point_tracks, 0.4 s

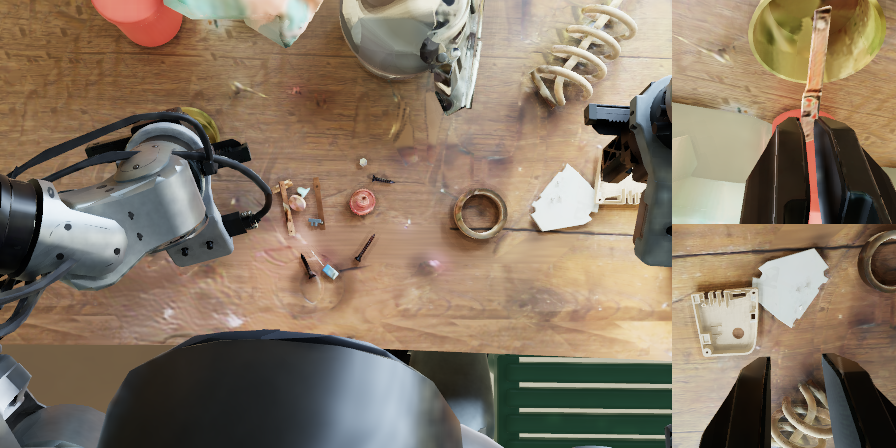R 220 -41 564, -1 24 97, -100 -9 2, 19. L -136 -84 632, -12 -40 91, -96 27 -1, 5. Camera 705, -1 -4 -100
0: (700.4, 110.1, 0.447)
1: (649.2, 173.0, 0.564)
2: (598.6, 168.4, 0.564)
10: (164.1, 173.5, 0.522)
11: (162.9, 130.1, 0.631)
12: (191.1, 122.2, 0.632)

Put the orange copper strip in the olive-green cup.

0: (700.6, 110.0, 0.447)
1: (648.7, 173.0, 0.563)
2: (599.2, 168.4, 0.564)
10: (165.6, 184.1, 0.545)
11: (164.3, 130.5, 0.650)
12: (186.4, 124.8, 0.650)
